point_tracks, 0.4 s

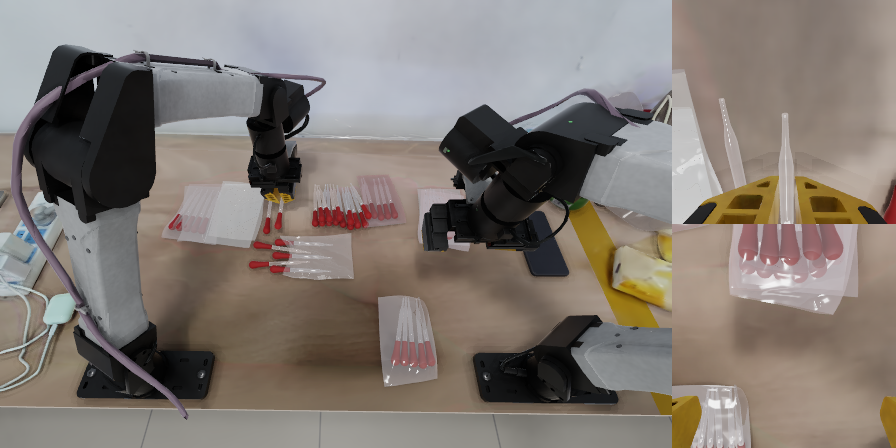R 209 30 512, 2 40 91, 100 0 -2, 93. L -115 -57 677, 2 59 81, 100 2 -4, 6. Camera 562, -2 -55 -83
0: (500.0, 209.0, 0.402)
1: (431.1, 242.6, 0.514)
2: (502.3, 242.6, 0.511)
10: (271.5, 153.6, 0.580)
11: (287.9, 197.2, 0.676)
12: (275.7, 197.0, 0.677)

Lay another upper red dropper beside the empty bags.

0: (500.0, 209.0, 0.402)
1: (430.7, 242.6, 0.514)
2: (502.6, 242.5, 0.511)
10: (273.1, 158.7, 0.593)
11: (292.0, 202.0, 0.688)
12: (273.0, 201.9, 0.688)
